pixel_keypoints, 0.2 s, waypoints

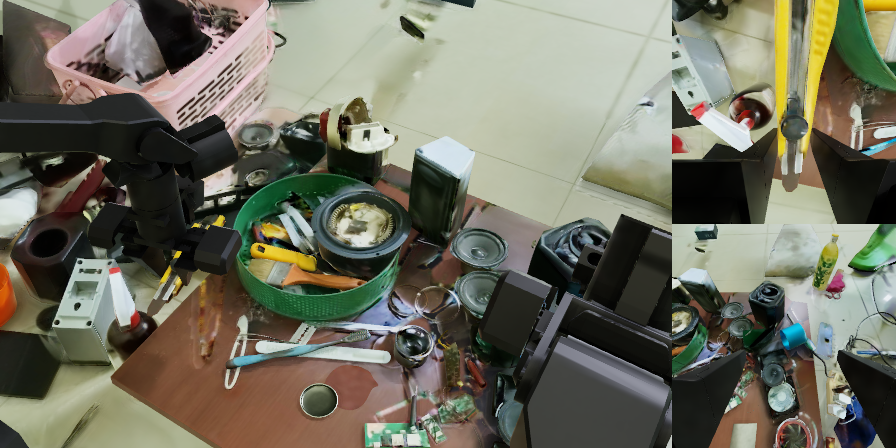R 234 100 591, 40 0 92, 85 38 -37, 85. L -216 68 907, -1 71 71, 96 20 -19, 25. Camera 769, 0 -70 -72

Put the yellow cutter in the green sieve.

R763710500710633500831713500 L316443464347552469321543467
